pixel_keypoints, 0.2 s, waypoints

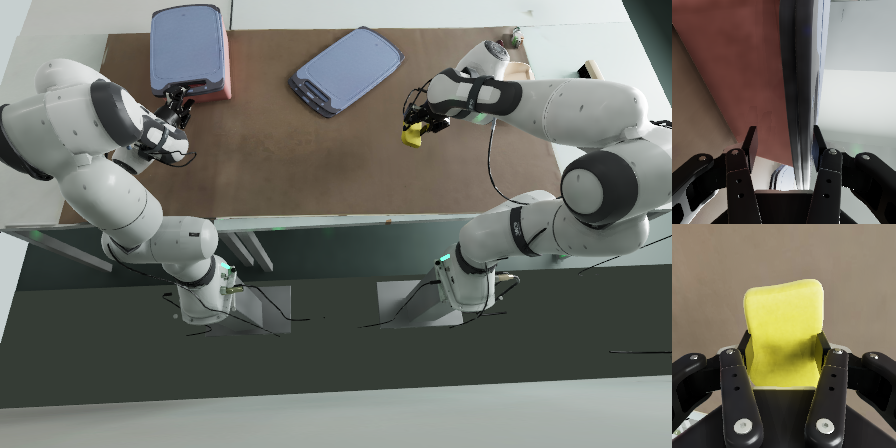R 239 -290 1121, -38 30 88, 92 23 32, 51. L -482 -423 1182, 29 -78 56, 8 -56 -83, 50. Camera 1041, 1 -36 -93

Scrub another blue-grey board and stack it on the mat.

R600328500573359506581363494 L334353516350305513357335519
